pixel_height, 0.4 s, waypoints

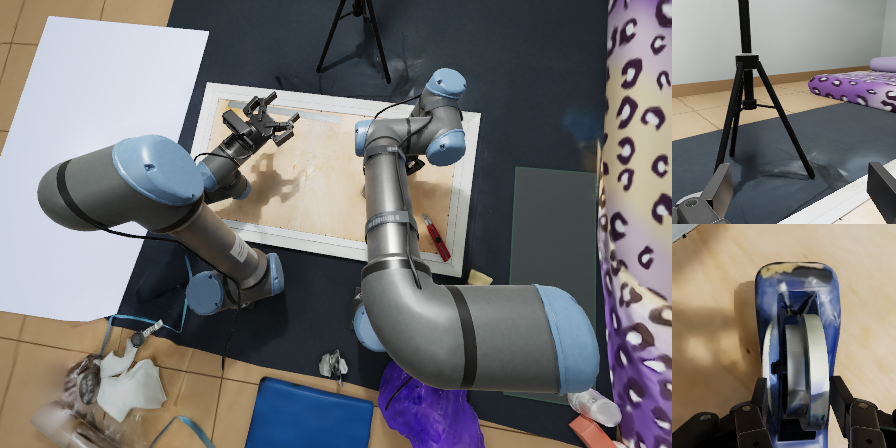R 105 820 276, -27 93 -27, -71 0 71, 45. L -194 686 425, 70 6 71, 71 0 -71, 87. Camera 943, -9 99 13, 100 9 0

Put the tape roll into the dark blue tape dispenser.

R396163151501501500504 L288104257500500500501
